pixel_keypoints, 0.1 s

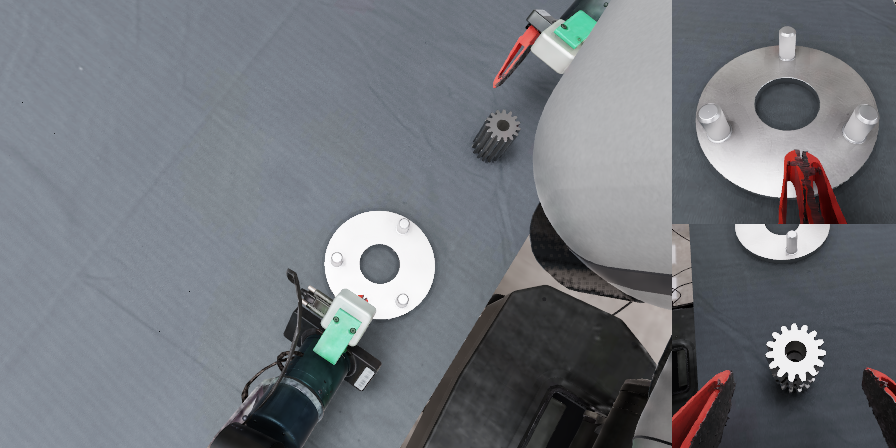R 224 -147 665, -51 66 55, -70 -69 18, 67. L 28 98 678, 47 -54 70, 83 54 -14, 0. Camera 708, 0 -26 -96

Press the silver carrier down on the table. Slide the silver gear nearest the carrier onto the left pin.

R763193514714361513656284514 L468734505526631505512618505
